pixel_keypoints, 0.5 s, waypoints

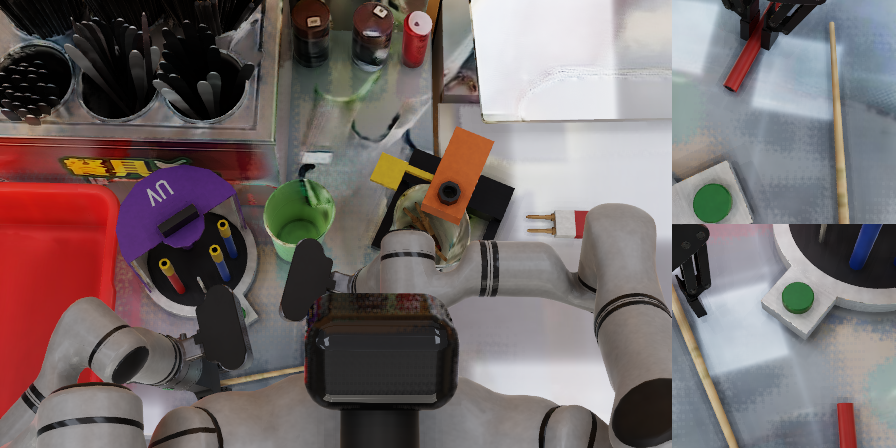R -3 130 1231, -24 26 94, 26 -91 32, 11. L -155 211 1198, 22 27 94, 19 93 -31, 24. Camera 1220, 0 -33 -95

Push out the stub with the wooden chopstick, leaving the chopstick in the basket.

R520617500496650501500629499 L354718505389760504384708505
